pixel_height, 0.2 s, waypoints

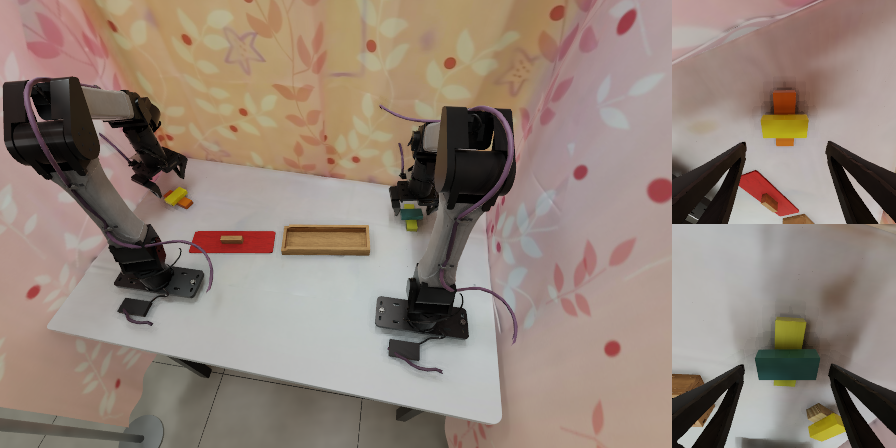R 212 670 549, 0 100 -1, 100 0 4, 86. L -471 637 621, -1 100 0, 47 1 88, 80. Camera 707, 0 80 60, 100 0 0

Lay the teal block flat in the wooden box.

R412211037500500500494 L170185070500500500501
